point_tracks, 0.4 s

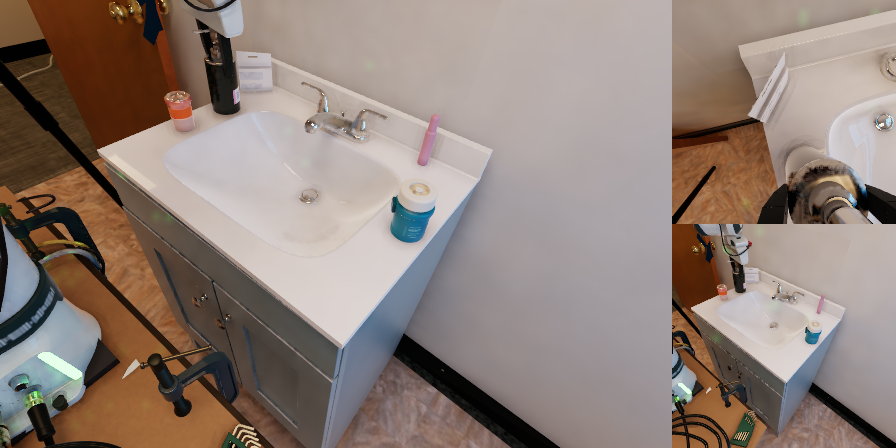R -249 -341 775, -3 67 74, 64 58 -51, 65. Camera 432, 7 -70 -71
0: (206.7, 1.4, 0.686)
1: (210.8, 57.9, 0.796)
2: (229.8, 71.8, 0.753)

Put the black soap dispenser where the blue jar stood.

0: (207.1, 0.5, 0.682)
1: (209.6, 56.1, 0.796)
2: (232.2, 72.6, 0.746)
